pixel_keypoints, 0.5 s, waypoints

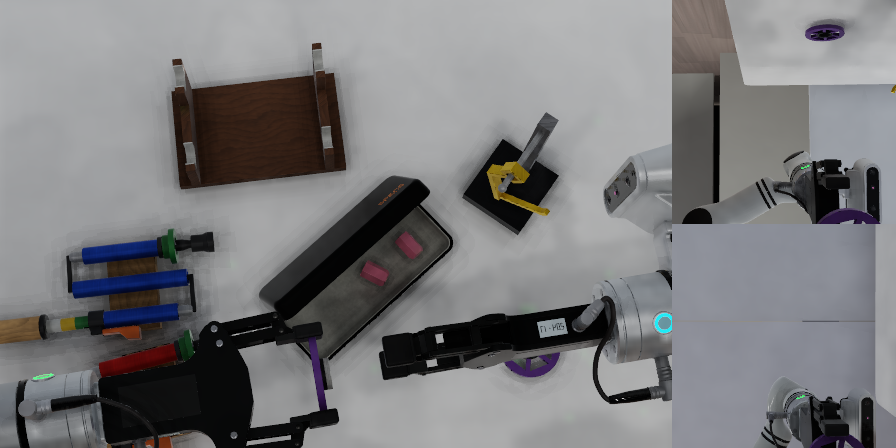R 44 88 711, -99 16 -3, 1 26 97, 61. L -18 101 706, 98 -16 9, -18 -95 25, 51. Camera 924, 0 -26 -97

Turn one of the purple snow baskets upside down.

R901506340729509449745524399 L367764487505676569523800573
